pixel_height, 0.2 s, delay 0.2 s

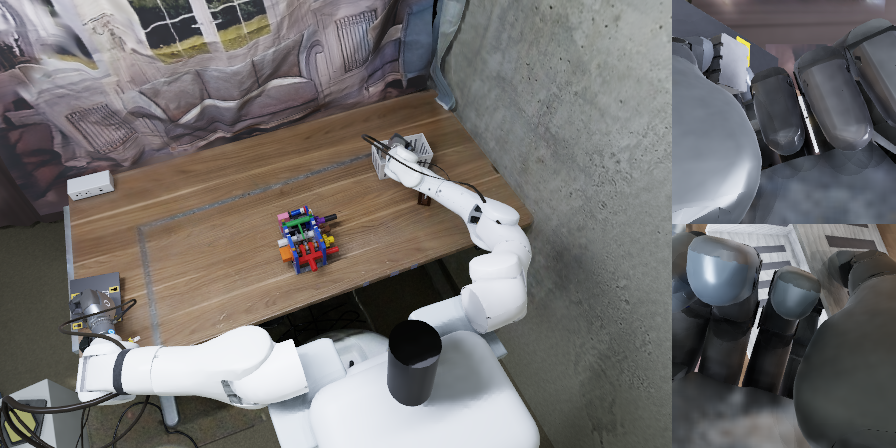R 243 1165 1028, 67 71 24, 26 8 -96, 1, tips -41 -160 226, -41 -168 225, -8 -128 156, 13 -124 144, 20 -139 139. L -724 1186 497, -90 42 8, -7 -35 94, 20, tips -51 156 223, -50 185 224, -16 144 139, 0 148 130, 17 150 127. Camera 1238, 0 83 55, 100 0 0

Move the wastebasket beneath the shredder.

R406157108499491500499m500500500 L075296102500503496480r500500500l500500500
